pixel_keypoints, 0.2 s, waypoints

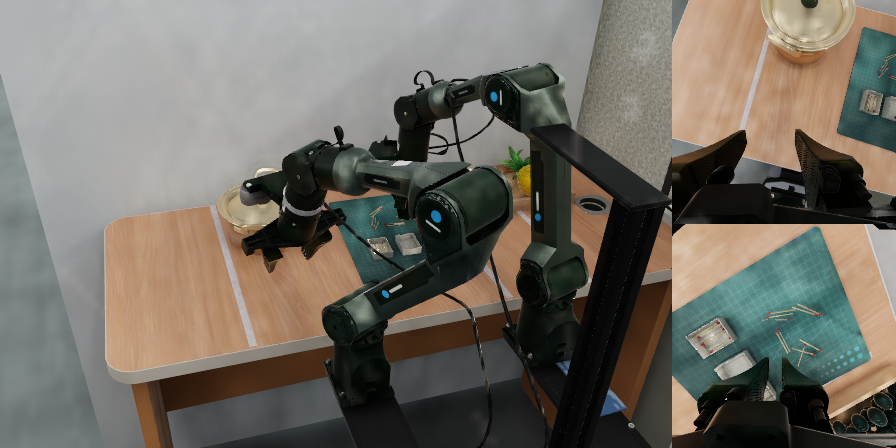R 134 -26 1310, -4 80 60, 28 -57 77, 14. L -76 52 1068, -20 59 78, 85 -28 44, 60. Camera 734, 0 -84 -54

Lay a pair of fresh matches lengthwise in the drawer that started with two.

R568400508563488505562473506 L464480500475536501429561499
